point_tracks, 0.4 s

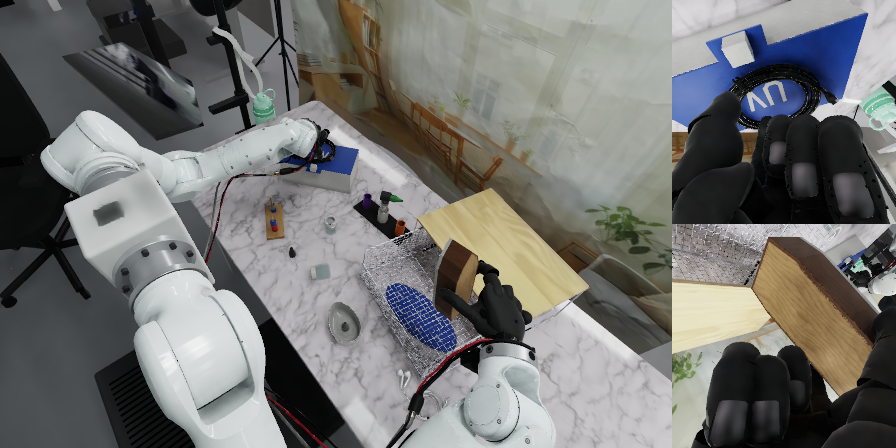R 240 117 683, -59 -45 67, -79 49 -37, 52, tips -10 -102 198, 13 -163 197, 11 -119 114, 15 -111 103, 21 -115 96. L -60 -241 1202, 17 58 80, -8 -80 60, 32, tips -30 135 201, -23 167 201, -11 118 119, -7 114 105, 2 117 92. Camera 964, 0 -60 -80
0: (522.7, 327.2, 0.602)
1: (475.6, 276.0, 0.696)
2: (450.3, 297.0, 0.670)
3: (-0.010, -0.102, 0.198)
4: (0.013, -0.163, 0.197)
5: (0.011, -0.119, 0.114)
6: (0.015, -0.111, 0.103)
7: (0.021, -0.115, 0.096)
10: (309.6, 122.3, 1.106)
11: (317.6, 146.1, 1.217)
12: (318.4, 156.8, 1.186)
13: (-0.030, 0.135, 0.201)
14: (-0.023, 0.167, 0.201)
15: (-0.011, 0.118, 0.119)
16: (-0.007, 0.114, 0.105)
17: (0.002, 0.117, 0.092)

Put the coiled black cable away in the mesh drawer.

0: (522.7, 327.2, 0.602)
1: (467.8, 282.5, 0.688)
2: (458.5, 290.2, 0.678)
3: (-0.011, -0.101, 0.198)
4: (0.012, -0.163, 0.198)
10: (310.1, 123.5, 1.108)
11: (317.9, 146.7, 1.221)
12: (319.0, 158.1, 1.187)
